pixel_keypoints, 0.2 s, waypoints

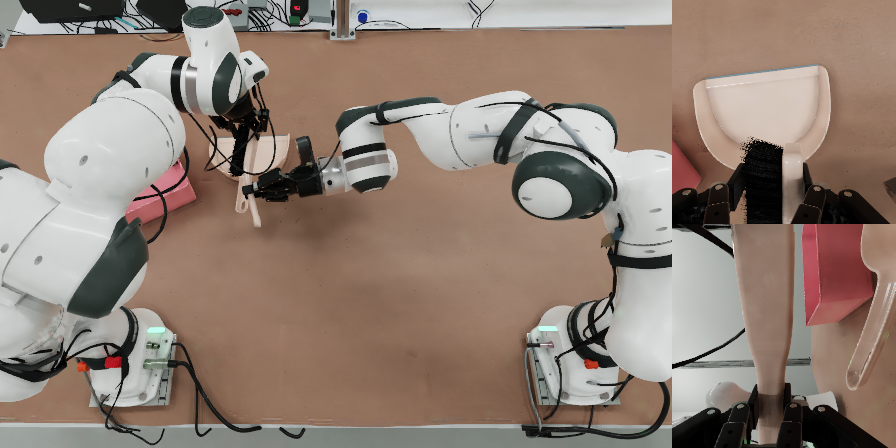R -206 -75 950, -98 20 -6, 2 36 93, 25. L -224 -224 1008, 0 37 93, 100 8 -3, 54. Camera 1036, -1 -36 -93

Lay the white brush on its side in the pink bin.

R463439501412451513414456489 L400320500419366501406365500
